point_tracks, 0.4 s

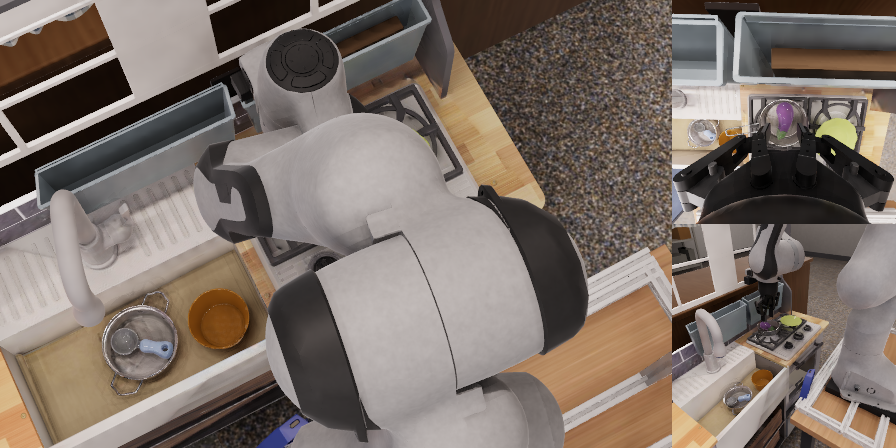R -45 -81 1422, -4 22 97, 88 -46 14, 42. Camera 1433, 0 -29 -96
0: (300.0, 127.3, 1.305)
1: (276.5, 168.9, 1.418)
2: (321.4, 146.0, 1.426)

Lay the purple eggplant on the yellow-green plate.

0: (299.3, 134.5, 1.335)
1: (276.8, 174.4, 1.448)
2: (322.2, 153.7, 1.456)
